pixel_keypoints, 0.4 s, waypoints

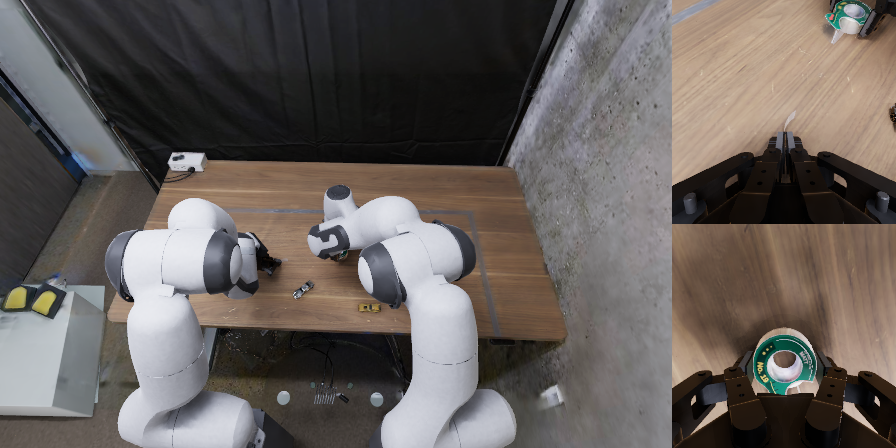R 10 97 1300, 1 57 82, -28 79 -55, 53. L -209 134 1273, 54 14 83, 62 59 -51, 2. Camera 1142, -1 -57 -82

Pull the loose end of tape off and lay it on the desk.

R503513500506523506499559493 L416554499445566490436548508
